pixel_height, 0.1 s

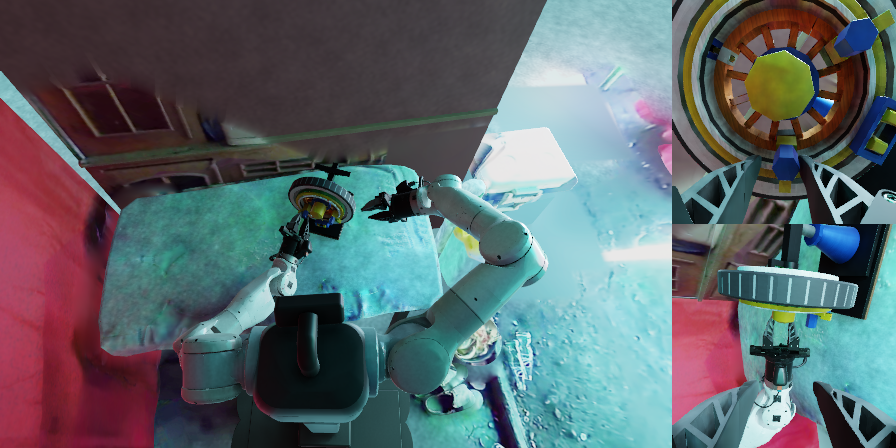R 100 1041 638, -82 56 14, 56 83 -6, 45. L -112 1187 716, 30 -3 95, 50 86 -12, 29. Camera 1320, 0 86 50, 100 0 0

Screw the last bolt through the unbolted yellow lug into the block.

R368214279500500500501 L303218131489501465501
